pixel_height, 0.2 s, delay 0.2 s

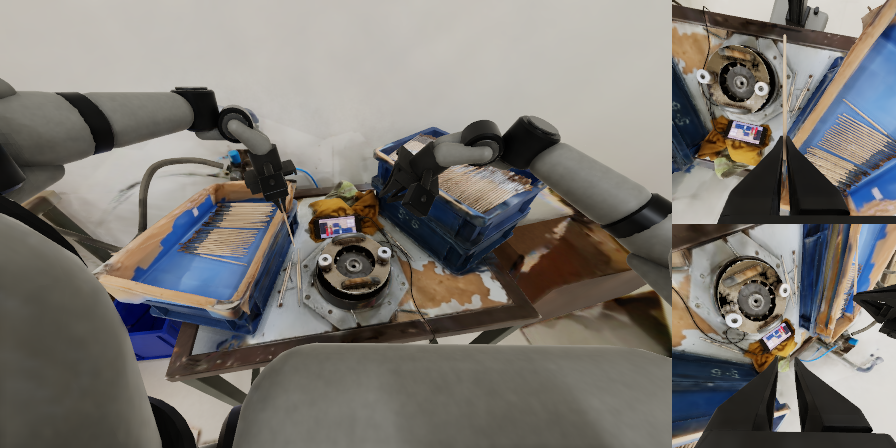R 110 318 399, -54 82 18, -80 -56 19, 19. L -122 354 401, 16 97 -17, -93 10 -34, 4. Base. Camera 607, 0 71 70, 100 0 0

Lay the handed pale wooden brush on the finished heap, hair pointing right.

R368202289499480505501 L305205252505517497496 B500500500
